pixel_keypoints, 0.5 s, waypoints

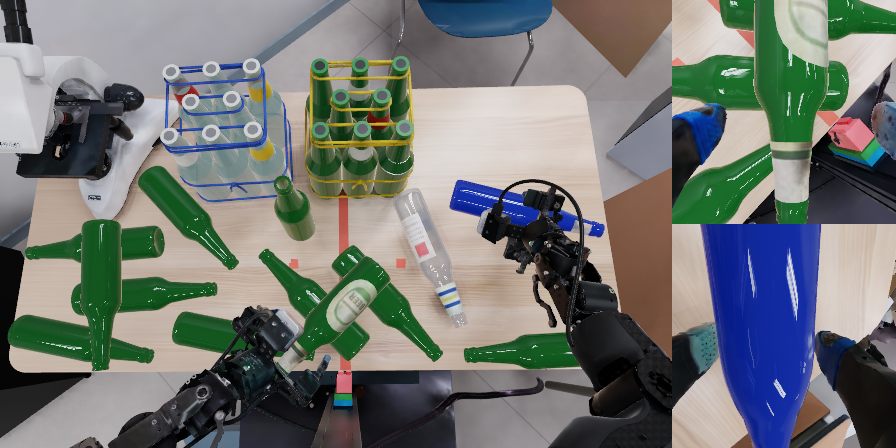R 348 -22 818, 9 -39 91, 17 -90 -40, 61. L -50 183 700, 58 -21 79, 70 62 -35, 91. Camera 873, -2 -25 -97

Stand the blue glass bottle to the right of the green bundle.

R688506468685468447681440466 L415722500494708499446632501
